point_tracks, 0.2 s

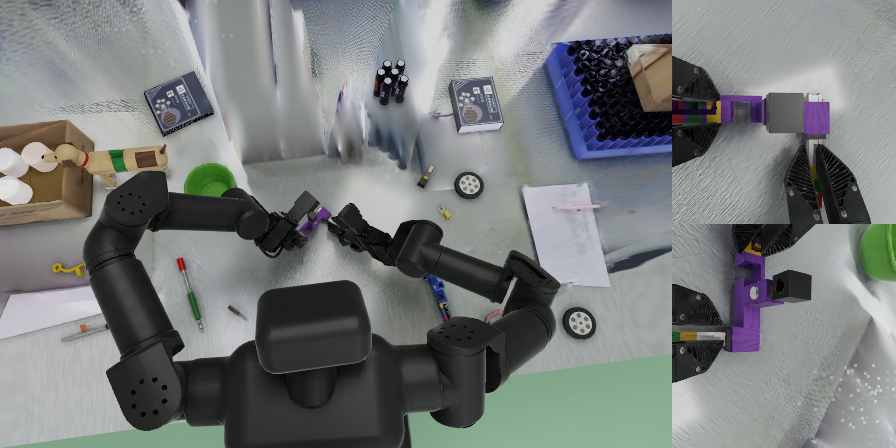R -3 -6 1250, -54 -25 80, 66 -71 23, 14. L -109 39 1238, 17 9 98, 74 64 -19, 20. Camera 1224, -1 -30 -96
0: (358.7, 232.8, 1.153)
1: (331.3, 226.2, 1.246)
2: (338.8, 218.1, 1.254)
10: (287.1, 234.7, 1.120)
11: (303.8, 241.9, 1.234)
12: (293.9, 233.0, 1.242)

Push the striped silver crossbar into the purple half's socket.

0: (358.3, 232.7, 1.152)
1: (329.6, 227.2, 1.243)
2: (339.6, 216.4, 1.253)
10: (287.6, 234.9, 1.119)
11: (301.9, 240.0, 1.235)
12: (296.9, 235.6, 1.239)
